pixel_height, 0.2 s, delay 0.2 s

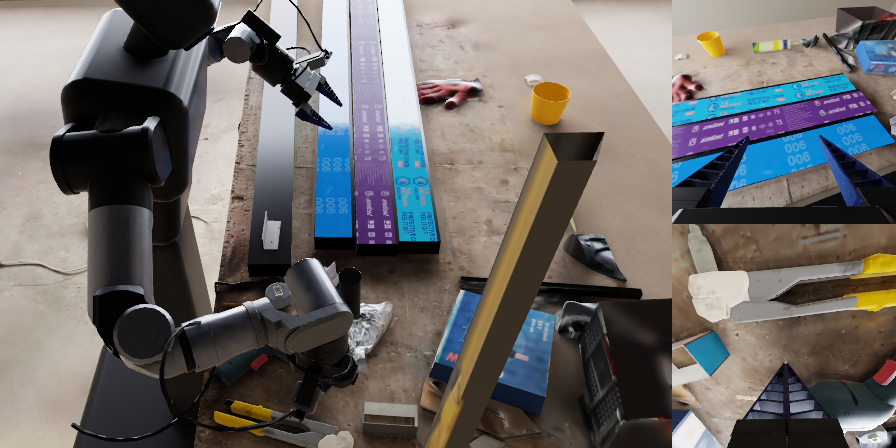R -23 1022 621, 0 100 0, -93 0 36, 2. L -3 869 1296, 79 58 -19, -23 -1 -97, 103. Camera 1044, 0 69 72, 100 0 0

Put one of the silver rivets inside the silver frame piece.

R323373073500500500498
